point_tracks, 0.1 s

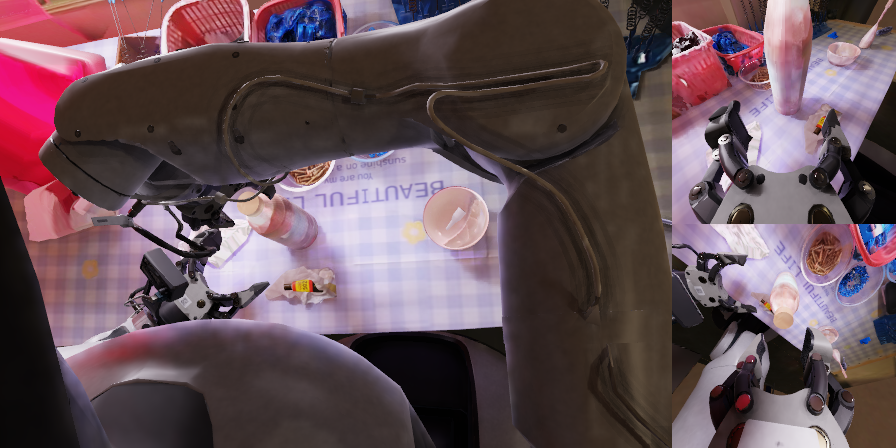R -112 -27 698, 25 18 95, 65 -76 -3, 52. L -137 49 853, 73 -67 17, 68 66 -31, 99. Camera 861, -26 -18 -95
0: (195.1, 176.3, 0.584)
1: (224.2, 224.3, 0.700)
2: (262.5, 178.7, 0.697)
10: (180.6, 313.1, 0.833)
11: (269.2, 284.9, 0.834)
12: (218.5, 230.0, 0.871)

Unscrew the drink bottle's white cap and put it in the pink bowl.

0: (189.7, 174.7, 0.586)
1: (220.0, 222.8, 0.702)
2: (259.0, 177.3, 0.699)
10: (183.5, 313.7, 0.833)
11: (272.3, 285.9, 0.834)
12: (221.1, 230.5, 0.871)
